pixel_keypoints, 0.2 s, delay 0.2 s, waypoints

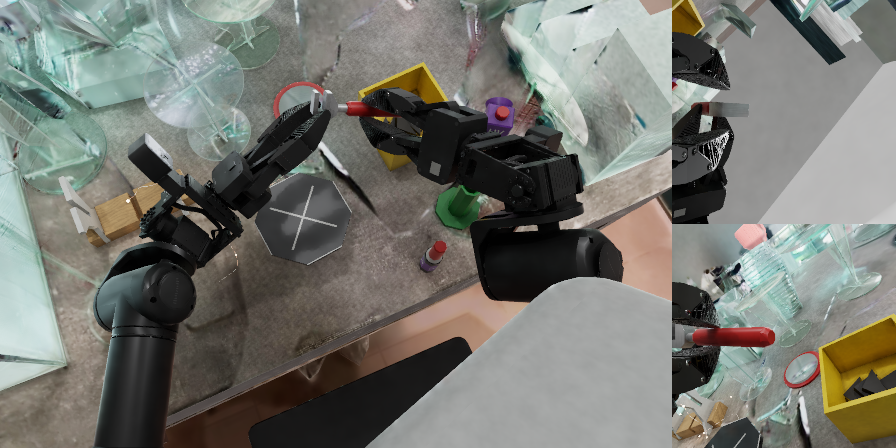R 42 -150 692, -66 -42 62, -12 88 46, 18. L -23 -145 678, 74 -66 -11, 30 47 -83, 40. Camera 836, 0 -30 -95

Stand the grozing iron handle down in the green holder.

R604373499533320506531342494 L420421498489331525485325476
